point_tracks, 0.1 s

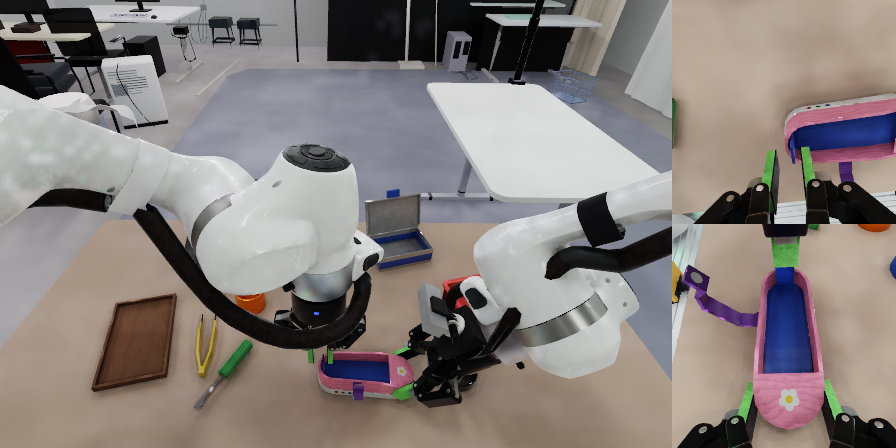R 105 252 617, -73 52 45, 4 -62 78, 59. L -24 204 587, -1 79 62, 100 3 -3, 25. Camera 599, 1 -79 -61
0: (462.5, 348.6, 0.563)
1: (401.5, 398.7, 0.586)
2: (397.1, 354.0, 0.648)
10: (319.2, 303.3, 0.513)
11: (335.0, 353.5, 0.587)
12: (306.9, 352.3, 0.588)

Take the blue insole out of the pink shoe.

0: (462.6, 348.4, 0.564)
1: (400.4, 386.4, 0.602)
2: (398.3, 364.4, 0.633)
10: (321.0, 311.4, 0.522)
11: (336.1, 359.5, 0.596)
12: (308.8, 358.2, 0.598)
